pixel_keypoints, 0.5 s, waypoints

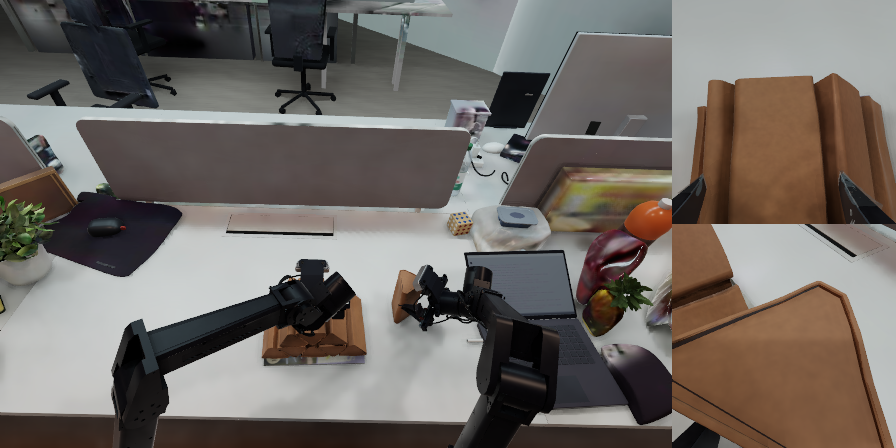R 193 198 905, -76 2 65, 52 -60 61, 61. L -60 186 815, -7 8 99, 100 3 7, 78. Camera 878, 3 -69 -72

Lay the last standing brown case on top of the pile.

R612606471564615486573586469 L453604461478588469433598465
